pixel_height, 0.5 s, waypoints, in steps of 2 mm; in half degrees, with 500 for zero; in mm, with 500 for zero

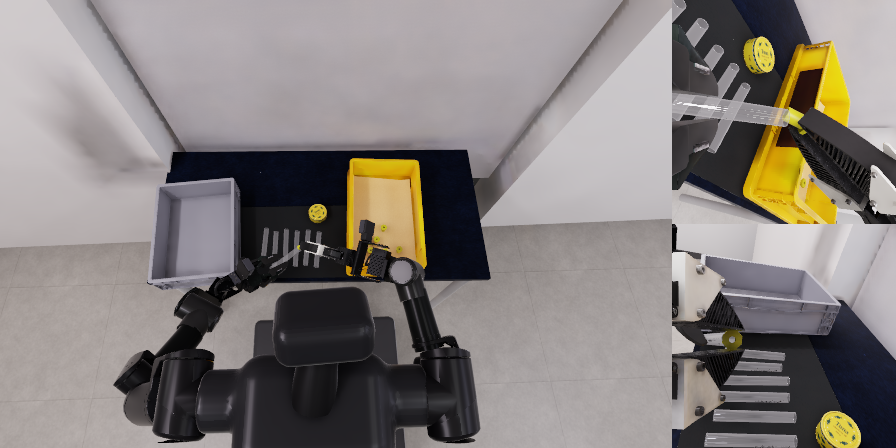R -93 1206 433, -75 54 39, 61 79 9, 22. L -176 1263 400, 72 40 57, 60 7 -80, 20. Camera 1385, 1 92 39, 100 -1 0

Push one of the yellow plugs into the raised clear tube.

R304249089500499500487 L282261062500500500486
